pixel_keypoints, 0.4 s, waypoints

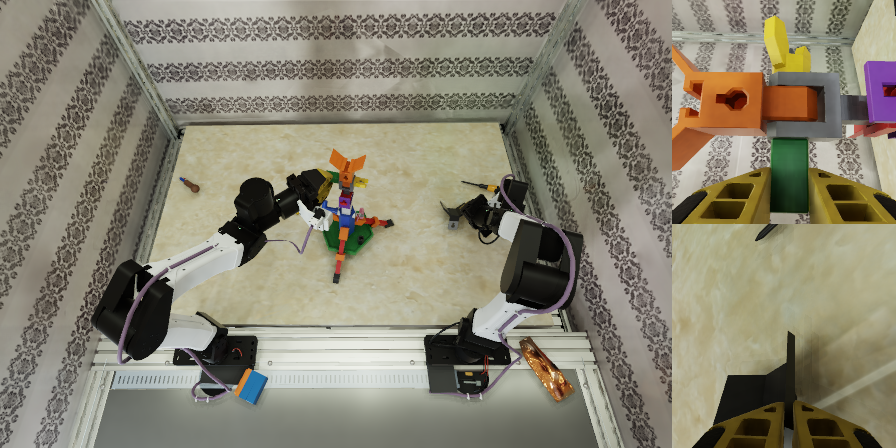R 371 -34 1050, -19 -18 97, 64 73 26, 4. L -23 -100 842, 80 -51 31, 1 53 85, 19. Camera 966, -2 -49 -87

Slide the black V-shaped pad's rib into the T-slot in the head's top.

R658487479630472482634479480 L445473500490438491489430510
